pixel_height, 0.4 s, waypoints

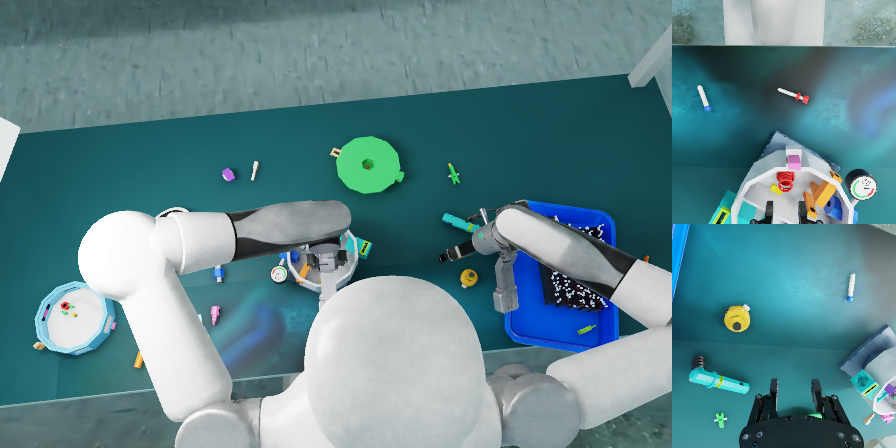R 251 1107 346, -28 96 7, -91 -24 -33, 40. L -33 1113 328, 0 100 1, -100 0 -10, 29. Camera 1260, -1 93 36, 100 1 0

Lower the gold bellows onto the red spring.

R475270090487538469501 L328265147
